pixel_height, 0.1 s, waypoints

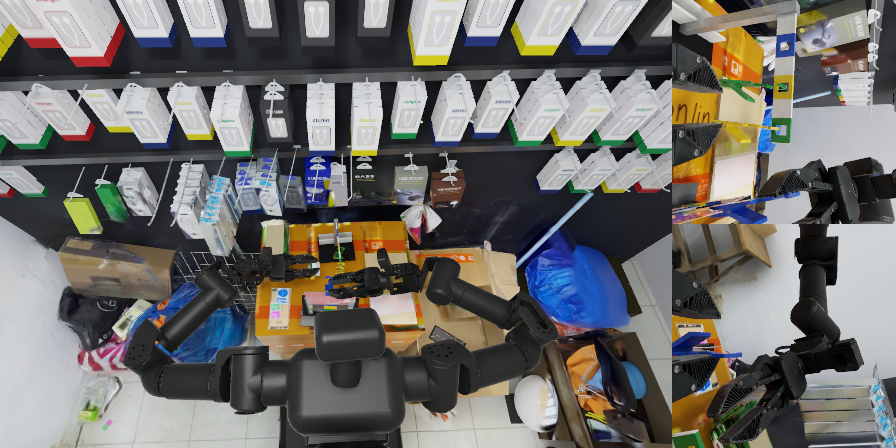R -7 1073 370, -96 27 -4, 5 30 95, 34. L -66 1127 460, 95 26 18, 19 0 -98, 30. Camera 1275, 0 88 48, 100 0 0

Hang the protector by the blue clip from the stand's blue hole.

R334282208498502502484 L315265148500500500501
